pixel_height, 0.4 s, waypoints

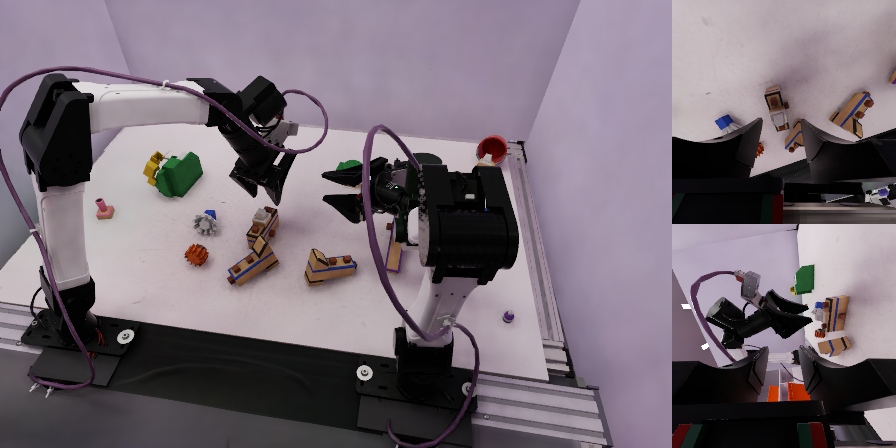R -6 546 647, -78 9 62, 1 99 -13, 49. L -146 614 700, 28 92 29, 84 -9 -53, 61. Camera 727, 0 71 70, 100 0 0

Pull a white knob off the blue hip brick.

R332179197507500500501 L259198115494483511500
